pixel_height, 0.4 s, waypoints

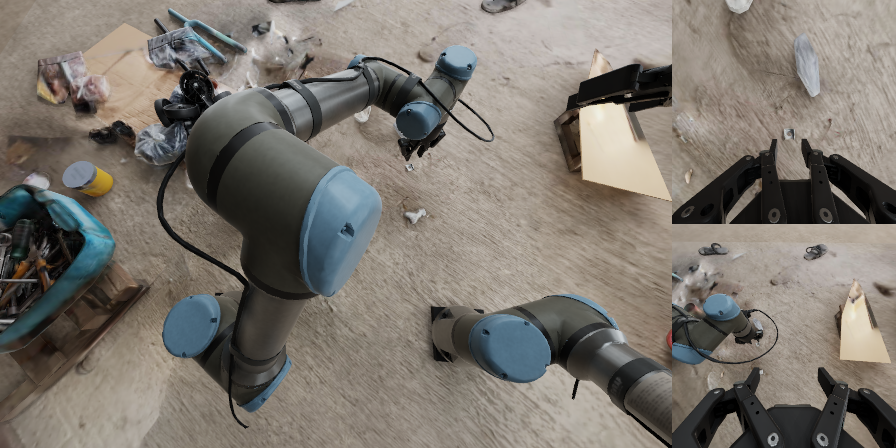R 396 312 291, 3 88 48, 100 0 -5, 88. L 228 680 451, -1 100 0, 96 1 30, 40. Camera 749, -2 95 31, 100 3 0

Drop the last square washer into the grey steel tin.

L410165015500500500501
